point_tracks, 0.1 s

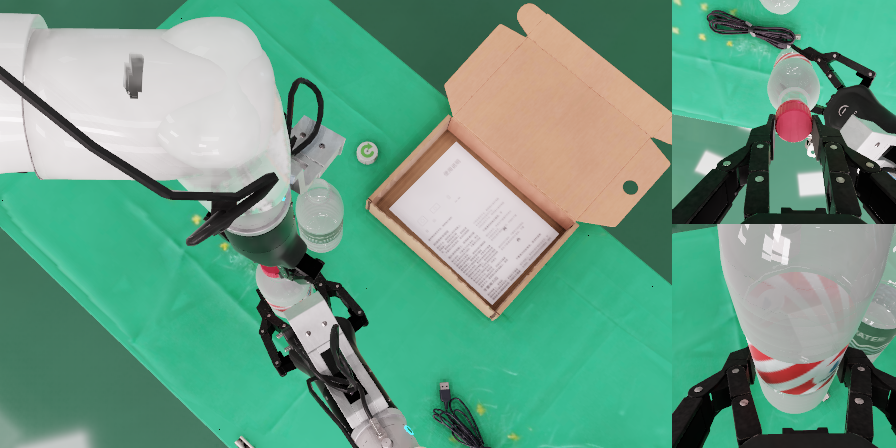R -66 75 1058, -44 -57 69, 85 -51 12, 59. L -66 40 881, 0 24 97, 86 50 -12, 30. Camera 1181, 0 -24 -97
0: (324.3, 347.0, 0.974)
1: (256.8, 299.3, 1.053)
2: (310.6, 267.2, 1.062)
10: (263.5, 236.1, 0.764)
11: (293.3, 274.2, 0.878)
12: (252.9, 250.3, 0.884)

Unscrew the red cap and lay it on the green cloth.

0: (323.4, 347.8, 0.975)
1: (270.0, 291.7, 1.056)
2: (295.7, 276.3, 1.060)
10: (264.8, 235.4, 0.764)
11: (282.7, 266.2, 0.879)
12: (266.6, 256.8, 0.882)
